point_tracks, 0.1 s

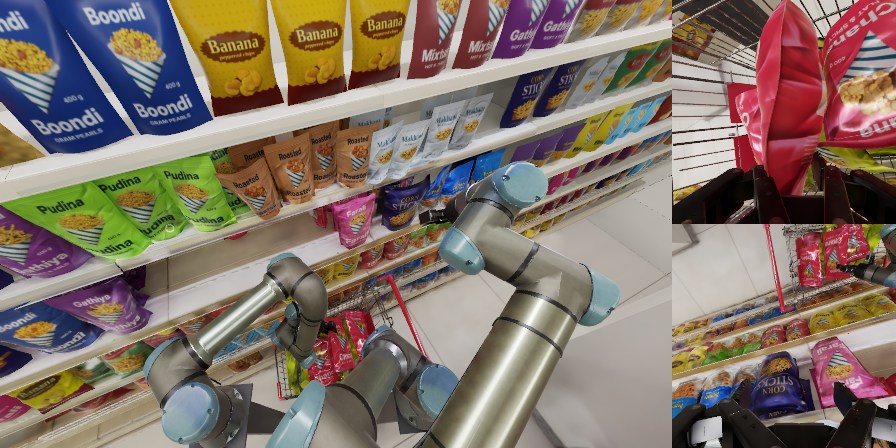R 290 -7 707, -2 18 98, -100 7 -3, 87. L -25 559 1317, 55 56 62, -84 38 39, 44. Camera 972, -2 -63 -77
0: (461.4, 211.4, 0.589)
1: (458.6, 220.0, 0.709)
2: (420.8, 222.7, 0.705)
10: (317.6, 324.2, 1.243)
11: (326.2, 332.7, 1.330)
12: (336.4, 330.1, 1.305)

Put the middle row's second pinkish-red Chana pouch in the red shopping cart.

10: (317.5, 324.4, 1.245)
11: (329.0, 332.2, 1.325)
12: (333.2, 331.1, 1.314)
